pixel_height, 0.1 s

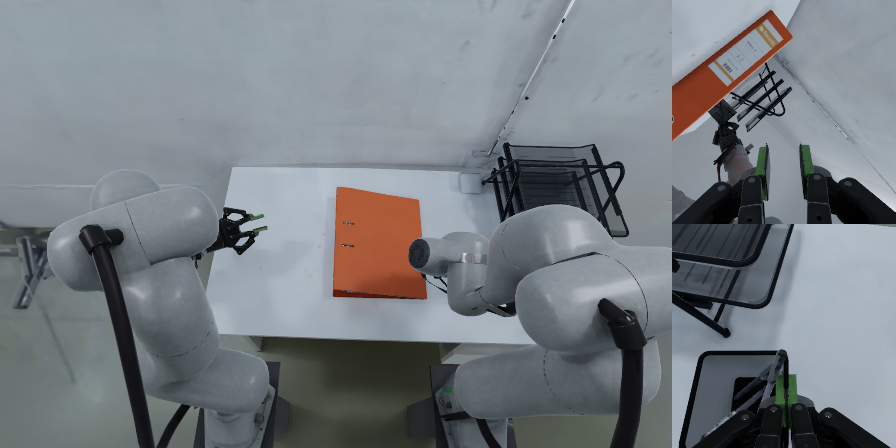R 429 1057 419, 72 68 17, 22 0 -97, 3. L -211 969 521, 90 14 41, -24 -63 74, 29. Camera 1144, 0 88 47, 100 0 0

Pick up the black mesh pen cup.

R483257131497495500497 L261223175500500500501
